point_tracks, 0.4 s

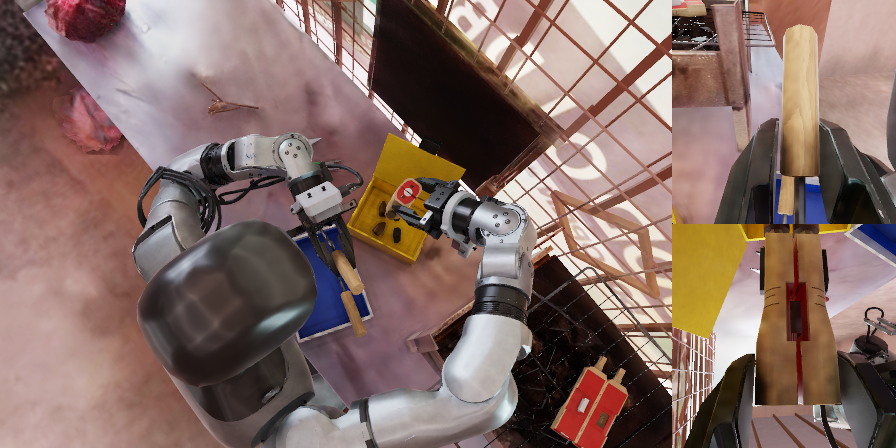R 104 -41 716, -60 -29 75, -61 76 -19, 42. L 9 59 679, 41 91 -7, -90 40 -15, 19. Camera 867, 0 -25 -97
0: (472.8, 219.0, 0.626)
1: (419.2, 180.2, 0.722)
2: (394.5, 212.0, 0.710)
10: (307.4, 188.5, 0.688)
11: (330.1, 271.9, 0.676)
12: (355.3, 260.3, 0.682)

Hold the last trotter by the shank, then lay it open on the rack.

0: (473.4, 220.7, 0.628)
1: (411.6, 192.5, 0.720)
2: (403.6, 202.7, 0.716)
10: (306.3, 216.4, 0.715)
11: (325.2, 294.8, 0.726)
12: (337.7, 290.2, 0.730)
